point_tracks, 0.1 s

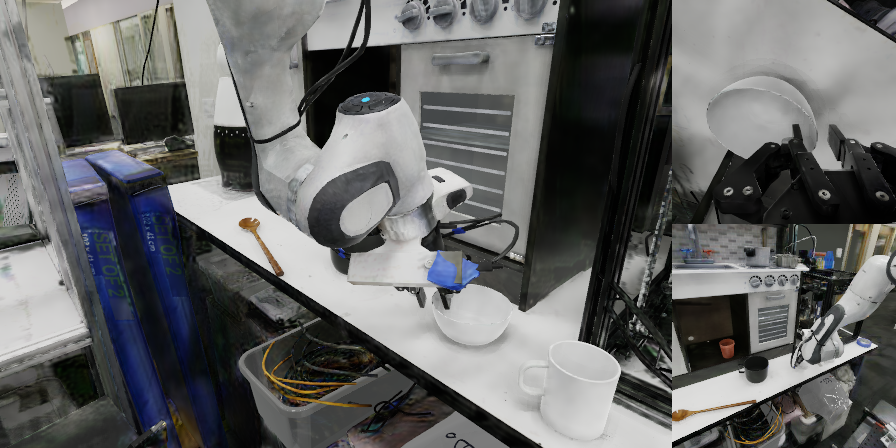R 153 117 665, 35 73 59, -88 3 48, 34. Camera 395, -3 -93 -36
0: (416.0, 245.8, 0.594)
1: (452.1, 300.3, 0.652)
2: (417.6, 298.4, 0.678)

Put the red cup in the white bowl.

0: (414.2, 234.1, 0.585)
1: (450.9, 290.7, 0.642)
2: (416.1, 289.1, 0.669)
